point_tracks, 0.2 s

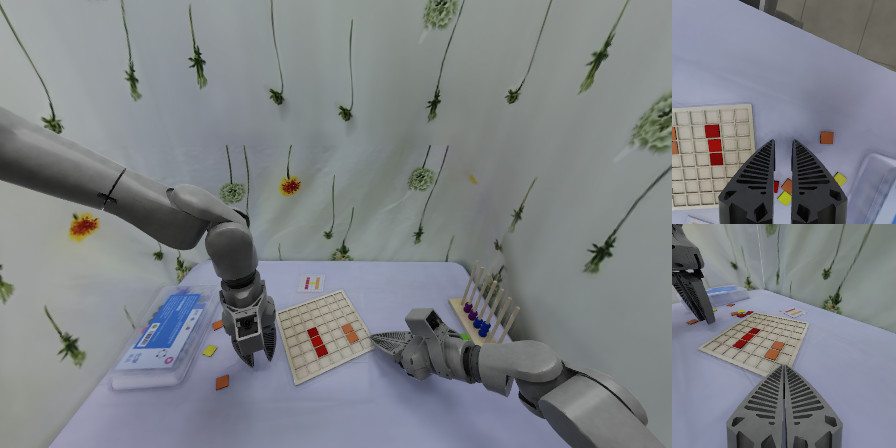R 99 294 625, -59 21 78, 69 -37 62, 0. L -176 308 571, 0 87 50, -93 18 -32, 30. Base. Camera 590, -1 -86 -50
0: (414.9, 348.8, 0.531)
1: (372.7, 342.7, 0.618)
2: (377.3, 337.4, 0.631)
10: (251.5, 322.3, 0.512)
11: (248.9, 360.9, 0.563)
12: (271.2, 353.2, 0.579)
base: (0.000, 0.000, 0.000)

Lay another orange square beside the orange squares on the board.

10: (231.6, 329.8, 0.498)
11: (230.4, 368.8, 0.549)
12: (254.3, 360.7, 0.565)
